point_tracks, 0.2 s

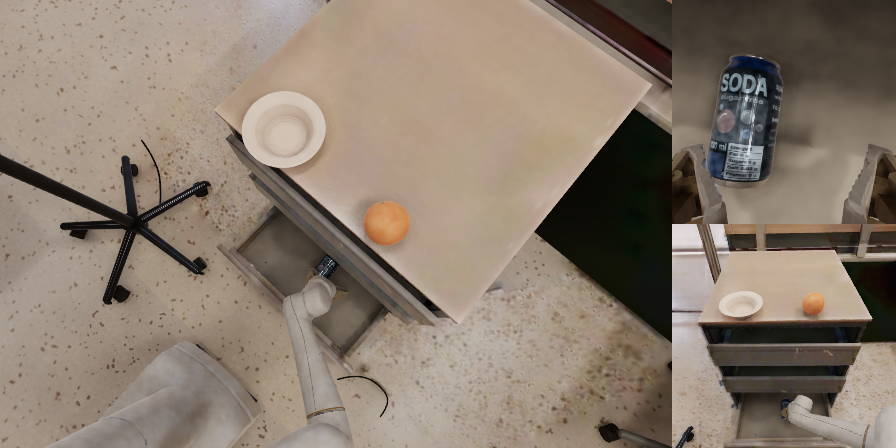R -23 190 1314, 24 -11 96, 84 51 -16, 117. Camera 711, 0 -23 -97
0: (318.8, 290.8, 1.198)
1: (311.9, 270.1, 1.325)
2: (346.5, 292.1, 1.303)

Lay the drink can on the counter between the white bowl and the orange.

0: (318.1, 284.5, 1.221)
1: (311.7, 264.8, 1.347)
2: (344.6, 286.8, 1.327)
